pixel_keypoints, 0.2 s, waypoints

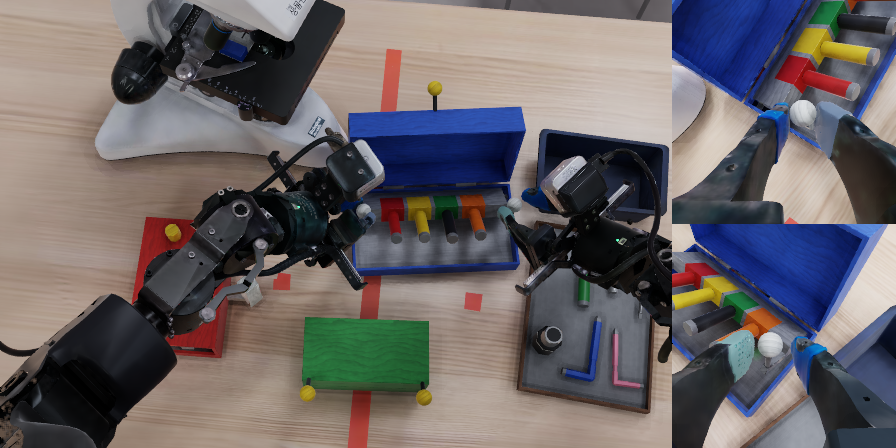R 193 -19 870, -57 -38 73, 74 -63 24, 28. L 27 -12 870, 58 -10 81, 54 79 -29, 15. Camera 890, 0 -35 -94

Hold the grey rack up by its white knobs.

R779549484670503485703456487 L455499500531496502519470498
